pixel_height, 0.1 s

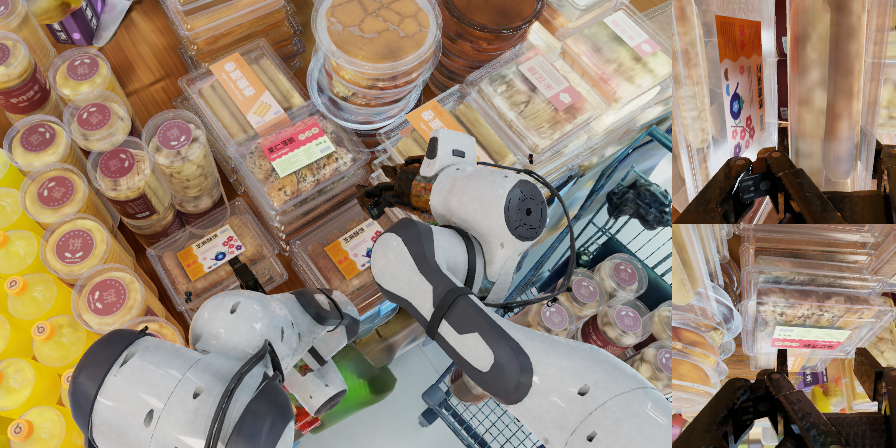R 63 850 463, -45 74 51, -76 -1 -65, 52. L -194 1108 403, -55 29 79, -16 -96 24, 52. Camera 1238, 0 91 41, 100 0 0

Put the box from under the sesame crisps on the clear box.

R368178385501497500501 L238270121500499499461
